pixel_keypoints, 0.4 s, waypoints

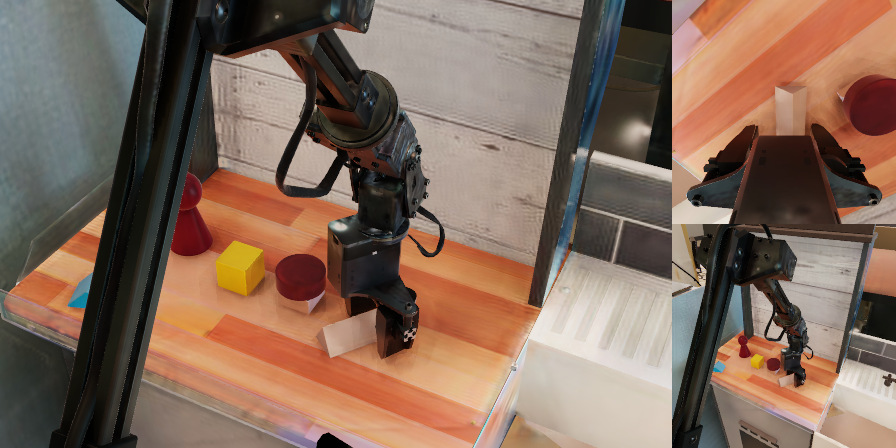R 31 75 728, -1 79 62, -43 -56 70, 46. Camera 530, 0 -78 -63

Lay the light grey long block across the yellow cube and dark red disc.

R548461504562687505522607504
